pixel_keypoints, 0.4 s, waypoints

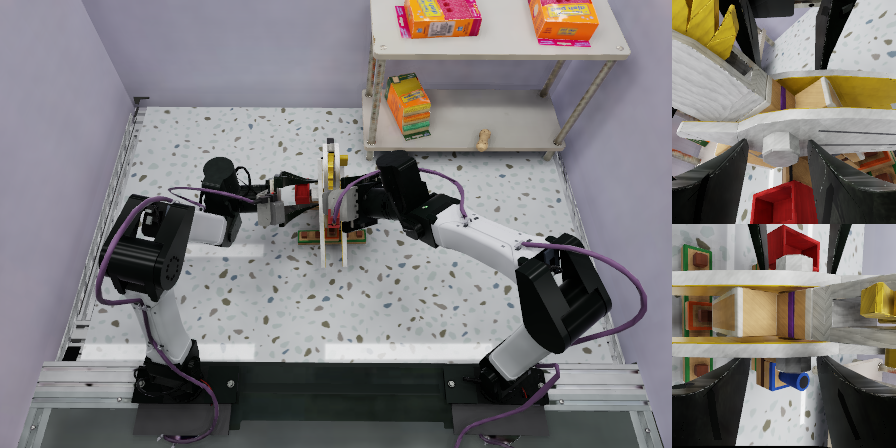R 26 -57 967, -73 -11 67, -4 -98 -20, 54. L -49 -64 969, 100 -3 3, 2 97 24, 49. Camera 961, 1 -49 -87

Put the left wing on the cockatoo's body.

R576467485528487489528431487 L409461486467485486466432485
